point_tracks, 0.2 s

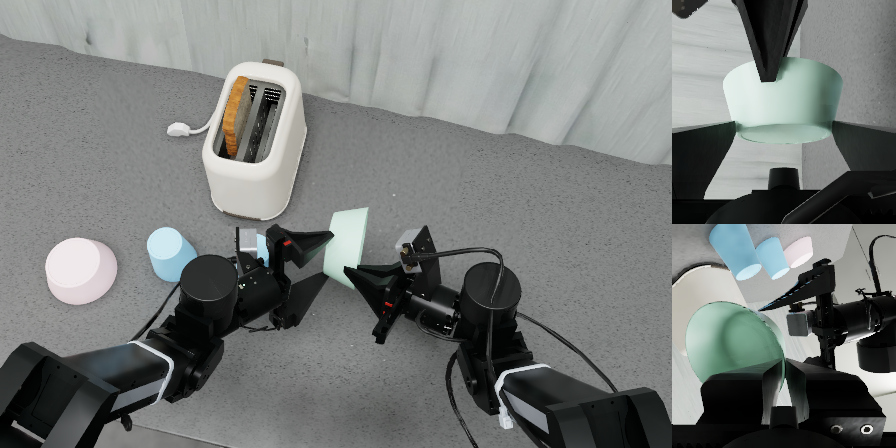R 22 63 811, -88 -35 31, -46 48 -75, 3. L -16 46 837, 78 -40 48, -8 70 71, 79. Camera 991, 2 -41 -91
0: (438.2, 308.8, 0.773)
1: (356.4, 267.8, 0.820)
2: (348.7, 277.3, 0.802)
10: (248.5, 298.8, 0.779)
11: (321.6, 281.7, 0.872)
12: (326.5, 232.8, 0.802)

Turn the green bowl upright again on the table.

0: (437.9, 309.0, 0.773)
1: (355.4, 268.7, 0.818)
2: (348.7, 277.1, 0.803)
10: (248.6, 299.0, 0.779)
11: (321.7, 282.8, 0.874)
12: (326.8, 231.8, 0.800)
